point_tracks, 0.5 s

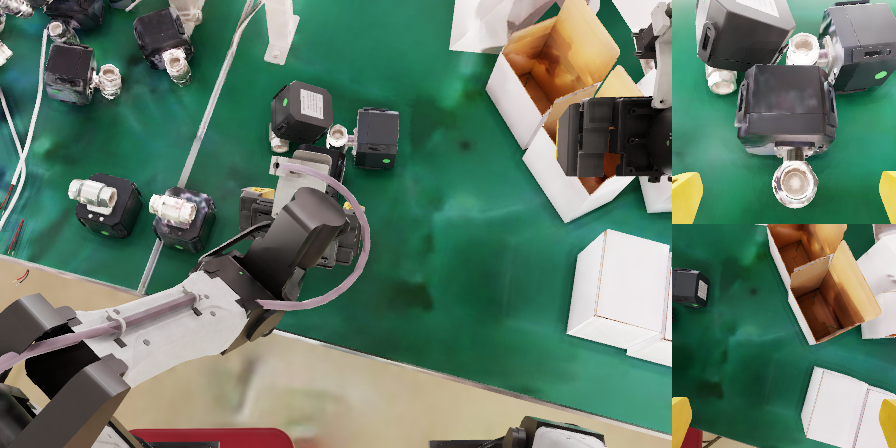R 266 -78 608, -1 -15 99, 100 -2 1, 94. L -36 -25 851, 16 -48 86, 98 17 -8, 91. Camera 864, 2 -36 -93
0: (708.2, 141.6, 0.490)
1: (570.6, 138.3, 0.608)
2: (697.1, 135.8, 0.609)
10: (286.4, 253.3, 0.747)
11: (351.0, 211.5, 0.847)
12: (264.4, 196.4, 0.856)

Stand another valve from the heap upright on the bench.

0: (707.9, 141.4, 0.490)
1: (570.2, 138.2, 0.608)
2: (697.1, 135.8, 0.609)
10: (295.2, 232.5, 0.801)
11: (354.4, 197.6, 0.902)
12: (272.4, 182.8, 0.910)
